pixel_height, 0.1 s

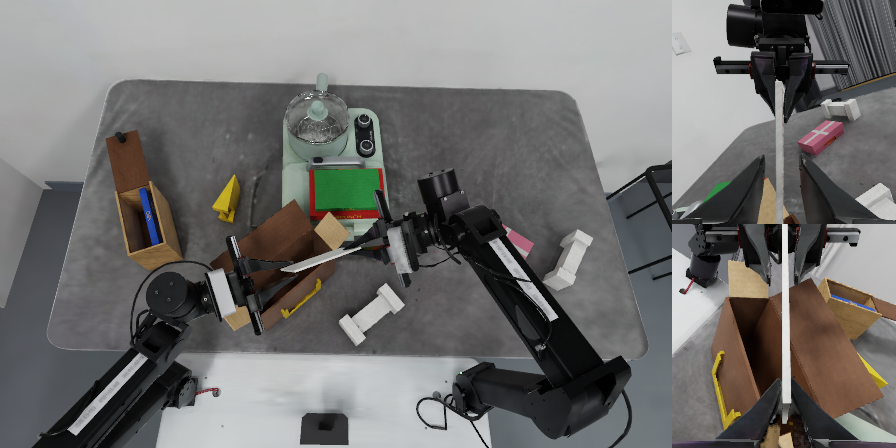R 52 671 233, -88 45 -11, -31 -39 87, 3. L -56 669 192, 95 -4 32, 31 39 -87, 18. Camera 941, 4 92 39, 100 -4 0

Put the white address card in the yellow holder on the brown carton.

R351249271500500500497 L289271273501500500482
